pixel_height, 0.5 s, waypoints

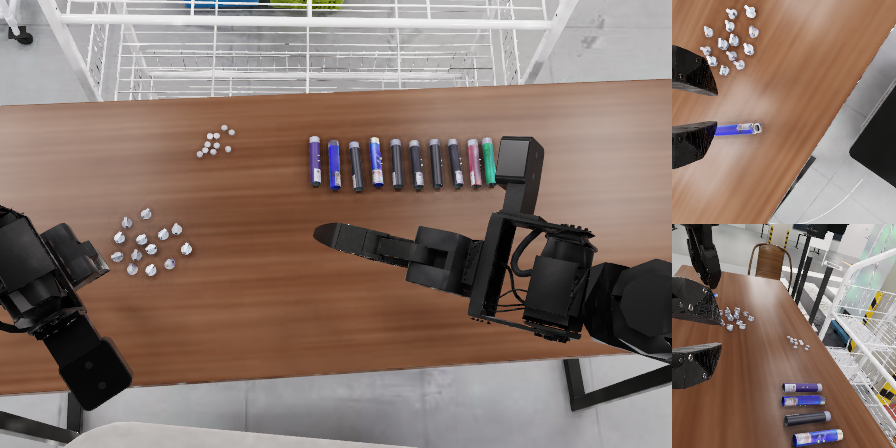R 31 755 259, -79 50 35, 56 82 9, 19. L -246 803 217, -11 97 20, -82 3 -56, 27. Camera 901, 5 94 34, 100 -5 0

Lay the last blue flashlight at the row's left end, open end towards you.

R328237146499501501501 L057294097502486505501
